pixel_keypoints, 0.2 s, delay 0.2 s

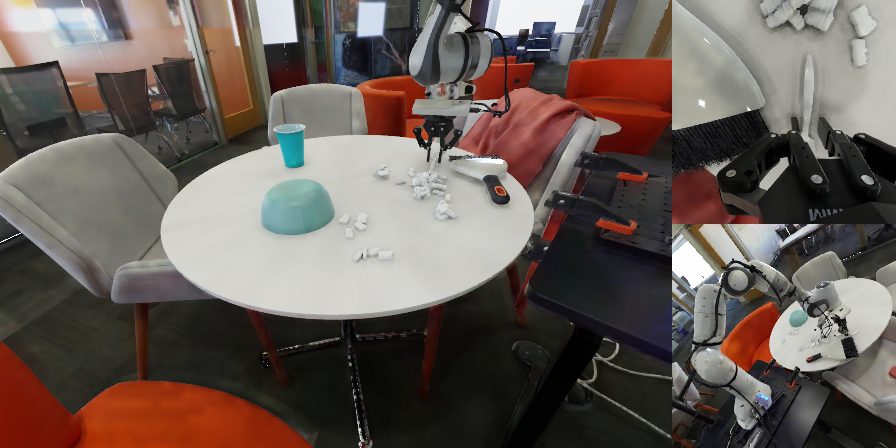R 295 -198 893, 6 84 54, -92 -16 36, 28. Camera 347, -6 -84 -54

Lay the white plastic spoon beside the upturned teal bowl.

R602349513605410512588408512
